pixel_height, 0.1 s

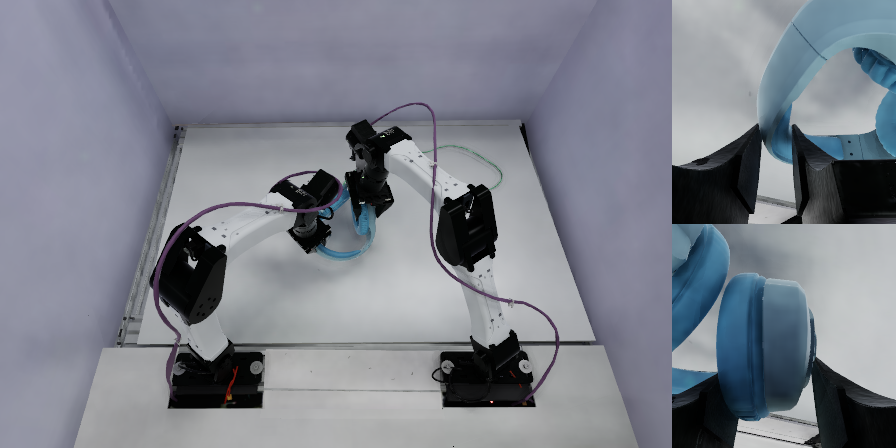R 77 856 542, -16 98 8, 96 14 23, 53. L -52 862 454, -3 96 29, 74 -18 65, 23. Camera 952, 0 86 51, 100 0 0

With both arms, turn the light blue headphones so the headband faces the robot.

R366221071497470502460 L324261058499469501477
